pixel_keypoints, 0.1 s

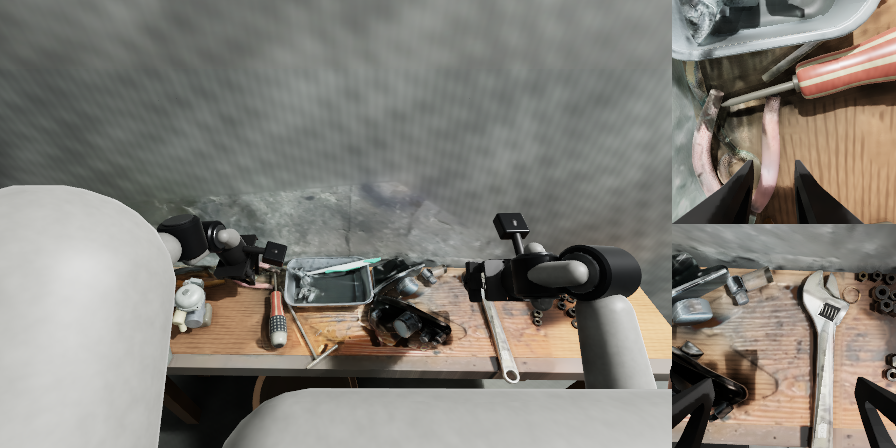R 288 108 614, -2 22 98, 100 -2 2, 89. L -188 119 748, 20 63 75, -13 77 -62, 26. Base. Camera 671, -1 -70 -71

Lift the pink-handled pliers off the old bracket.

R692581500 L396536516415596513420570513 B500500500
